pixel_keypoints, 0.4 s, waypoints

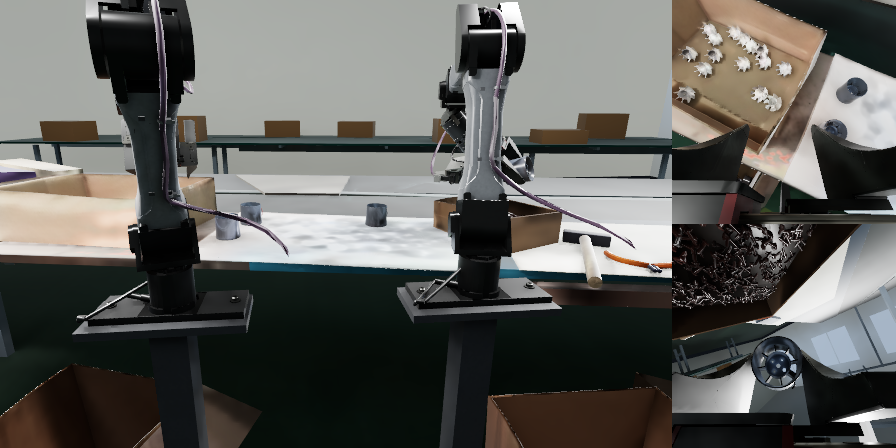R 404 -109 901, 67 72 16, 47 -58 66, 54. L -360 -111 863, -26 20 94, 95 -9 29, 83. Camera 286, 0 -96 -27

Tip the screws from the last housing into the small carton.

R686351437670436509683418490 L323391500359420501302424499
